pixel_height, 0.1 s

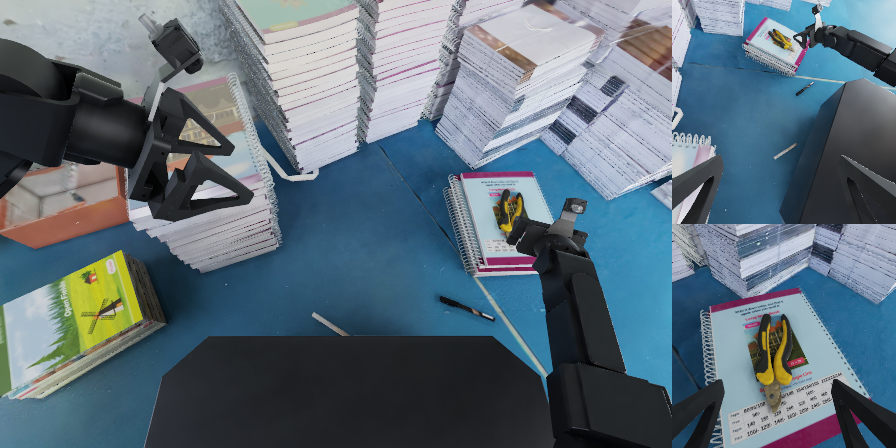R 454 583 328, 28 51 81, 95 -2 -32, 84. L -115 260 216, 69 70 19, 42 -18 -89, 89. Base. Camera 784, 0 87 49, 100 0 0

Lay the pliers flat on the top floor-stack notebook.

R537225202501500500501 L231170524500500500501 B500500500
